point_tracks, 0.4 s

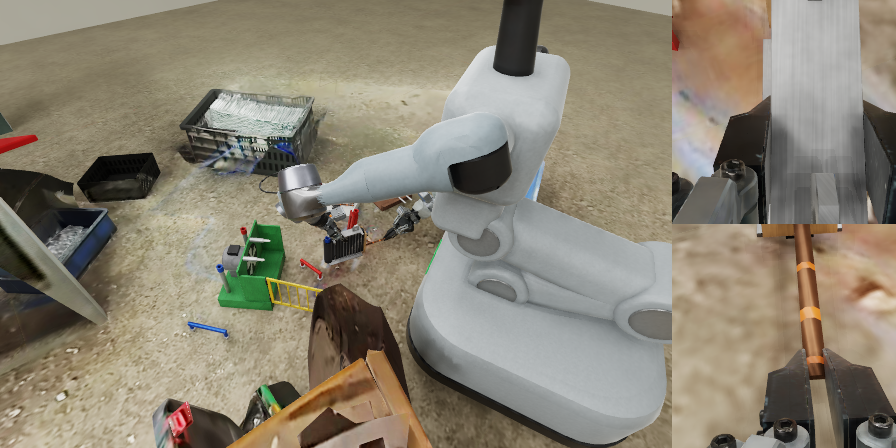R 198 58 1437, -76 62 18, -38 -66 65, 8. L 29 51 1331, 54 42 73, 37 66 -65, 29. Camera 1090, 0 -70 -71
0: (409.2, 219.8, 1.415)
1: (387.0, 240.7, 1.428)
2: (383.7, 236.0, 1.446)
10: (325.8, 224.0, 1.244)
11: (346.4, 242.1, 1.315)
12: (341.3, 233.2, 1.347)

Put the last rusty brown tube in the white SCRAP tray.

0: (415.3, 217.9, 1.423)
1: (392.7, 238.2, 1.440)
2: (390.4, 234.8, 1.453)
10: (325.8, 224.0, 1.244)
11: (344.8, 239.4, 1.325)
12: (342.8, 235.8, 1.338)
